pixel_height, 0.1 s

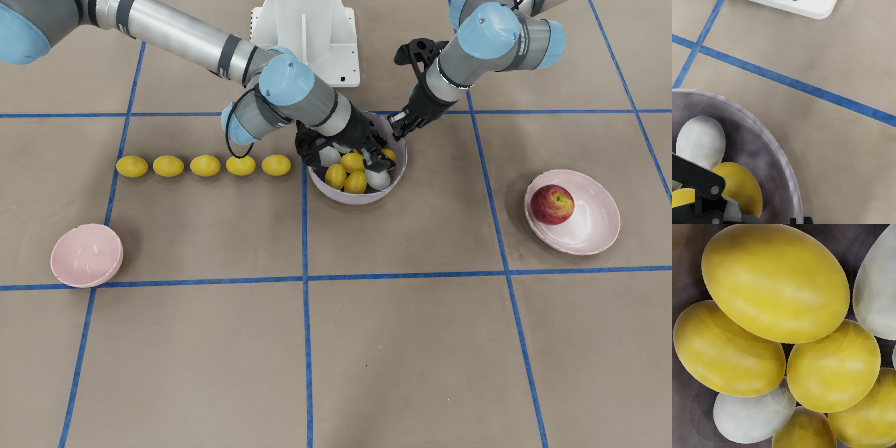R 137 746 505, 64 76 9, -23 8 97, 55. L 167 734 548, -26 96 10, 87 19 45, 6. Camera 802, 4 91 42, 100 -5 0

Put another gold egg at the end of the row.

R388155051500500500460 L399134069500500500494
